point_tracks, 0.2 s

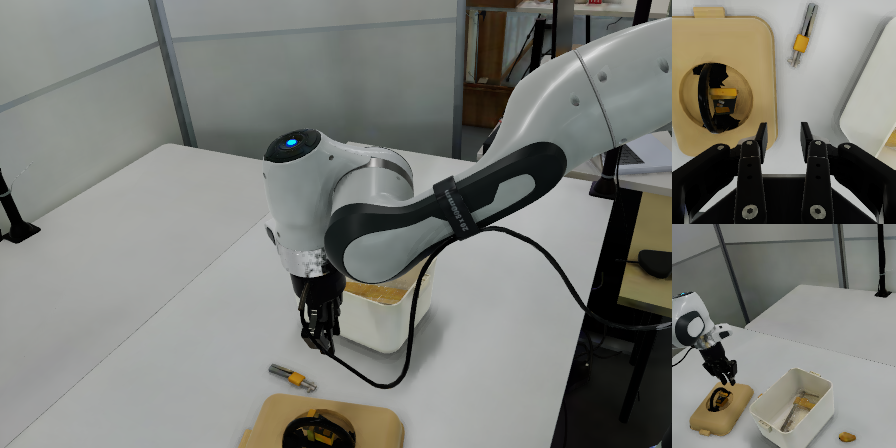R -9 175 864, 12 78 62, 24 -63 74, 36. Camera 787, -7 -83 -55
0: (319.5, 282.7, 0.790)
1: (325.5, 353.1, 0.843)
2: (334.5, 324.4, 0.885)

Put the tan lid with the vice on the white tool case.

0: (315.6, 302.7, 0.763)
1: (319.9, 377.8, 0.809)
2: (329.2, 348.4, 0.853)
